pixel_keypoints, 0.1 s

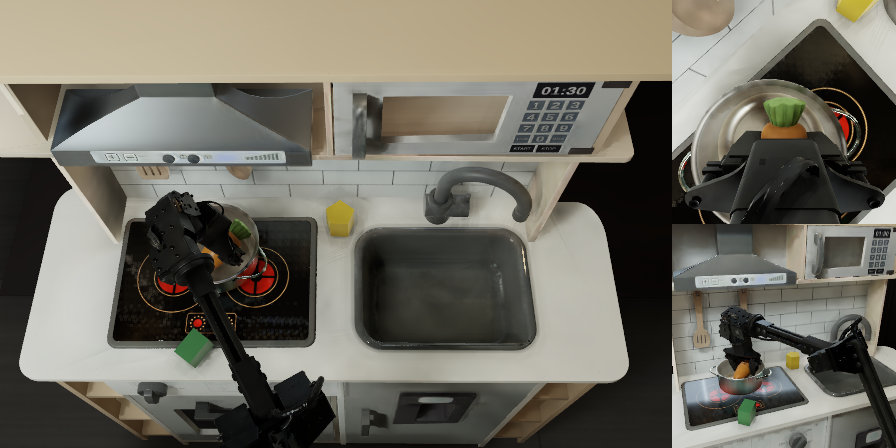R -152 28 913, 25 25 94, 73 59 -35, 36. Camera 869, -2 -46 -89

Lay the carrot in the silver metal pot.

R347501508383529500393542513
